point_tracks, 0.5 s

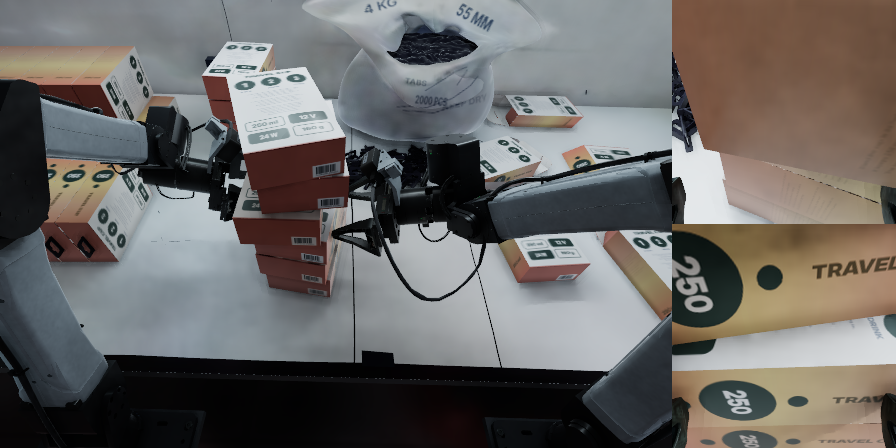R 16 -20 564, -94 7 33, 18 -72 67, 98. L -135 -69 617, 93 13 34, 16 68 -72, 98. Camera 552, 2 -66 -75
0: (418.3, 205.9, 0.525)
1: (339.4, 238.3, 0.525)
2: (350.7, 189.1, 0.604)
10: (193.0, 174.9, 0.577)
11: (263.3, 207.0, 0.575)
12: (262.7, 168.6, 0.660)

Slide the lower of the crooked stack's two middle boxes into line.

0: (422.5, 204.6, 0.514)
1: (341.1, 235.5, 0.513)
2: (353.2, 185.8, 0.591)
10: (183.3, 175.8, 0.569)
11: (254.0, 208.6, 0.564)
12: (256.3, 167.8, 0.647)
